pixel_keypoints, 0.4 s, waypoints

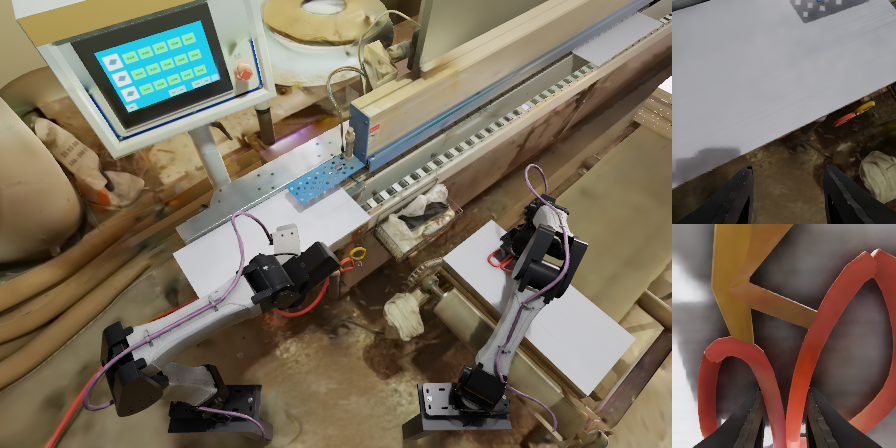R 532 107 1147, -2 55 84, 57 69 -44, 20. L -98 86 841, -9 -18 98, 98 -21 5, 36. Camera 1123, 0 -55 -84

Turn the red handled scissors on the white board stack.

R687522500664542503677562496 L455583500469553500445561500
